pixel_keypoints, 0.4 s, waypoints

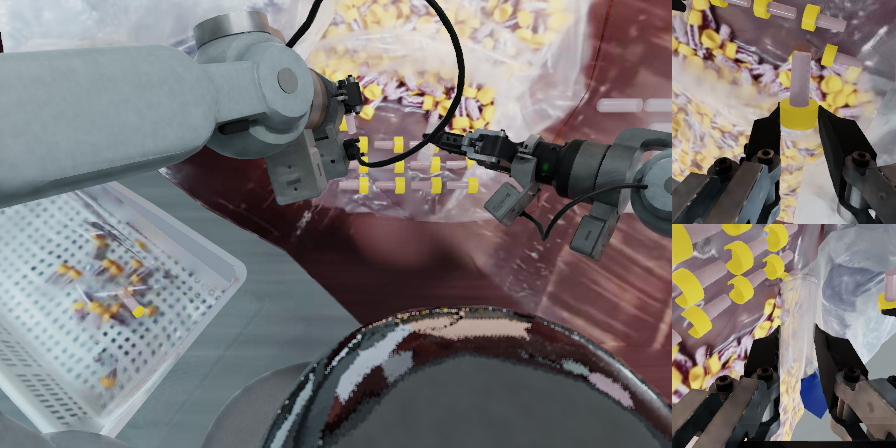R 129 -111 757, -78 -27 56, -55 -13 -83, 20. L 12 -150 720, 28 -18 94, -94 17 31, 22. Camera 1233, 0 -29 -96

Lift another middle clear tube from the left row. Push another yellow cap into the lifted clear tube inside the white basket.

R652399525565374490560371510 L484289504512291494528290502
